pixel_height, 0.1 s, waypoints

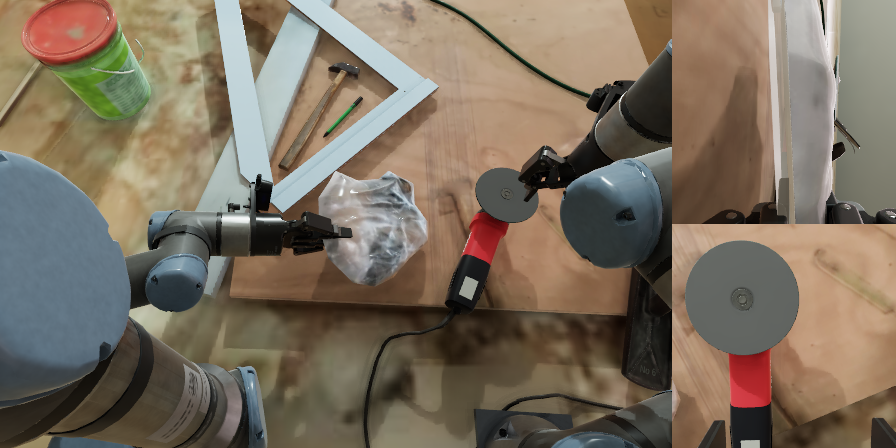R 323 540 275, -1 100 0, 89 0 -45, 87. L -2 661 285, 96 26 9, 26 -97 3, 21. Camera 752, -2 91 42, 100 2 0

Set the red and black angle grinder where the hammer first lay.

R556208211499501500499 L344238080500500500479
